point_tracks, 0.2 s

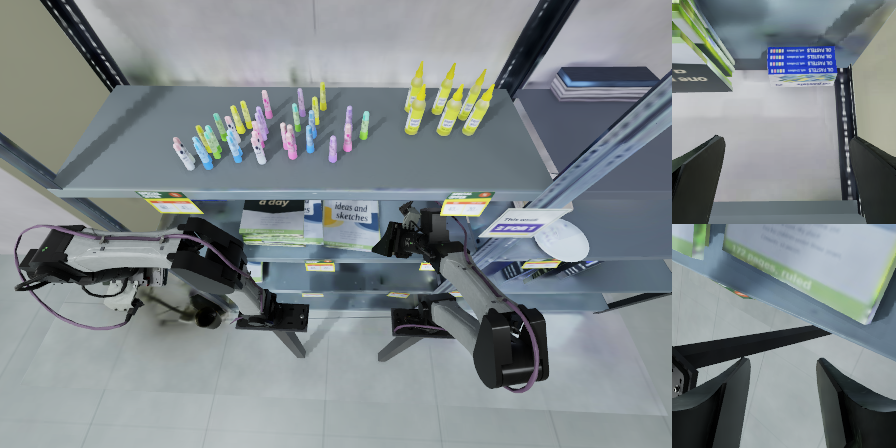R 140 77 854, -65 -9 76, 75 11 65, 47. L -461 58 692, -2 5 100, -100 -2 -2, 87. Camera 859, 1 -53 -85
0: (413.9, 255.6, 0.763)
1: (373.7, 248.0, 0.832)
2: (387.5, 249.2, 0.875)
10: (117.0, 248.7, 0.573)
11: (132.7, 246.4, 0.692)
12: (175.4, 247.3, 0.693)

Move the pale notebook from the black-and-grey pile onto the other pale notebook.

0: (402.5, 247.5, 0.773)
1: (365.1, 234.6, 0.841)
2: (378.5, 237.8, 0.885)
